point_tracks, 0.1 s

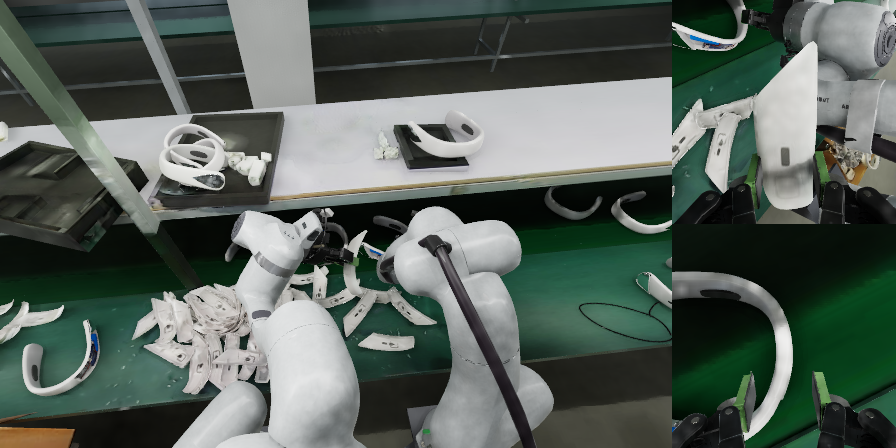R 298 82 1234, 15 11 98, 95 27 -18, 52. L 37 107 892, 73 30 61, 66 -10 -74, 46. Camera 1073, -3 -64 -76
0: (414.3, 243.2, 1.117)
1: (402.5, 242.2, 1.241)
2: (420.6, 247.3, 1.228)
10: (316.4, 251.1, 0.819)
11: (357.2, 261.2, 0.868)
12: (341.1, 261.6, 0.917)

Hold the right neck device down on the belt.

0: (414.0, 242.9, 1.119)
1: (402.2, 241.8, 1.244)
2: (420.4, 246.6, 1.231)
10: (316.3, 251.0, 0.819)
11: (351.7, 261.8, 0.883)
12: (345.2, 261.8, 0.902)
